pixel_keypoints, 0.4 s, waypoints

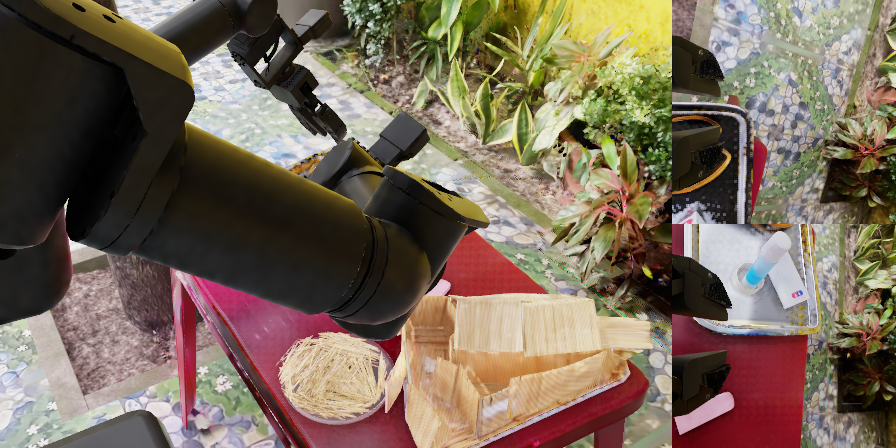R 96 24 1132, 40 33 86, 64 57 -52, 33. L -13 -169 1396, 48 56 67, 64 31 -71, 33. Camera 740, 0 -81 -59

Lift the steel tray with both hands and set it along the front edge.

R534483502551509501573536503 L463303504503371506488363503
